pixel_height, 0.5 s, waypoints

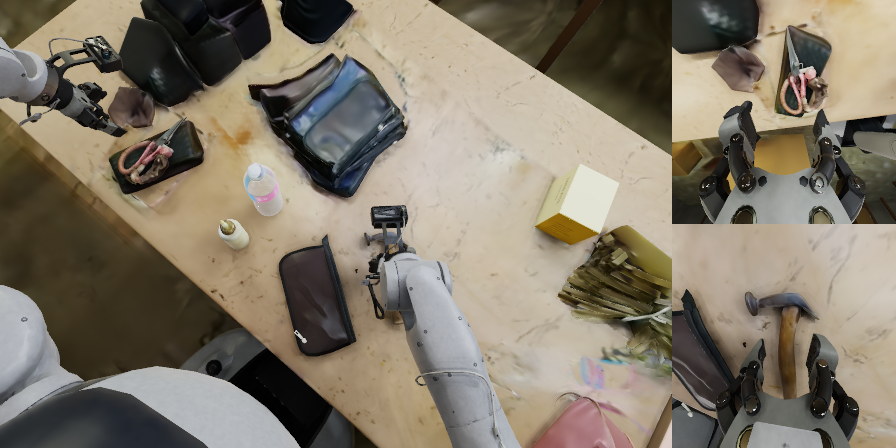R 119 860 158, -2 94 34, 100 0 6, 62. L -457 724 423, 19 97 18, 66 1 -75, 77. Camera 891, 0 96 27, 100 0 0

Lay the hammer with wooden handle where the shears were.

R402258111517505501499 L109118166500500500501
